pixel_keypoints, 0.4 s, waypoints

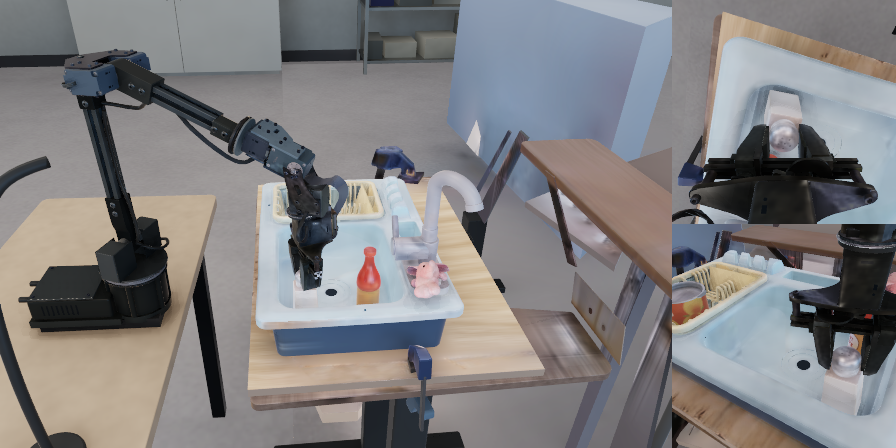R -40 67 720, 3 87 50, -37 -46 81, 24. Camera 530, 0 -86 -51

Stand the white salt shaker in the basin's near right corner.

R466462502478599492463562512
